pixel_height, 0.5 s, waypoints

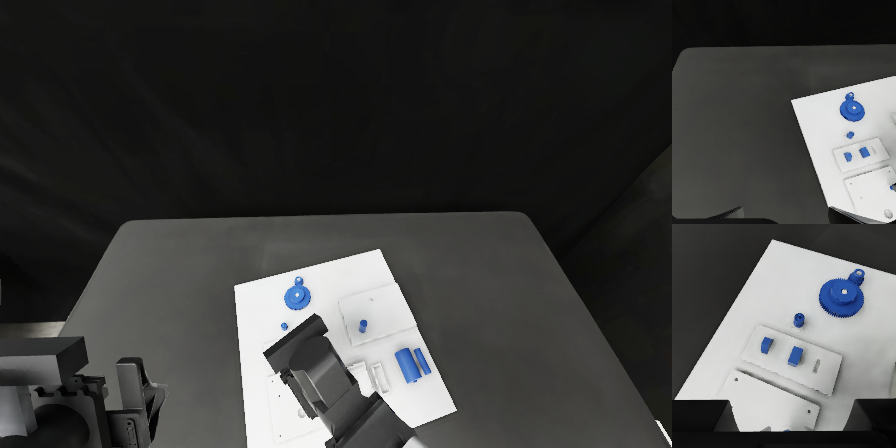R -39 584 106, -43 74 51, 77 1 64, 28. L -255 414 56, -3 65 76, 100 0 3, 74. Camera 642, 1 77 63, 100 -1 0

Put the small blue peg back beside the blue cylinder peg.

R314384036496500496499 L131397228
